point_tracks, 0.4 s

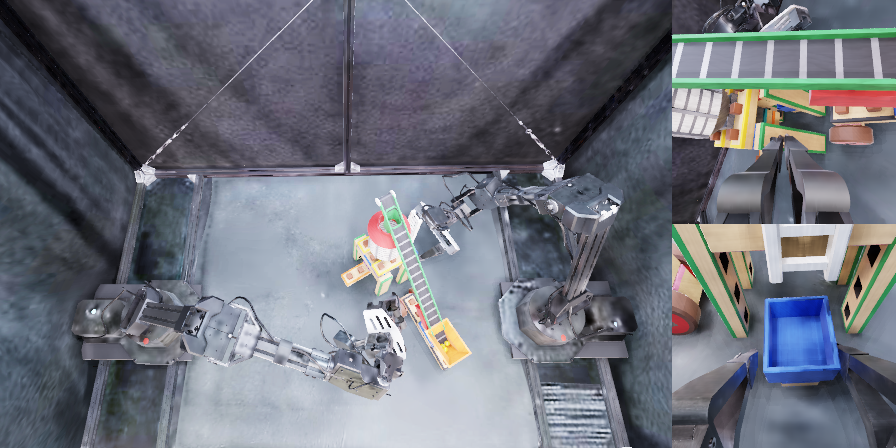R 190 66 1083, -74 61 29, -51 -78 35, 58. L 131 170 930, 22 -58 79, 39 79 47, 0. Camera 1056, -2 -40 -92
0: (445.9, 221.3, 1.048)
1: (417.3, 261.5, 1.069)
2: (400.3, 237.5, 1.097)
10: (388.1, 342.2, 0.835)
11: (395.8, 302.6, 0.934)
12: (392.9, 296.3, 0.925)

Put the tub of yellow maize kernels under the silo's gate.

0: (461.8, 210.3, 1.047)
1: (431.4, 250.1, 1.058)
2: (413.9, 225.5, 1.086)
10: (388.2, 342.2, 0.835)
11: (395.8, 302.6, 0.934)
12: (392.9, 296.3, 0.925)
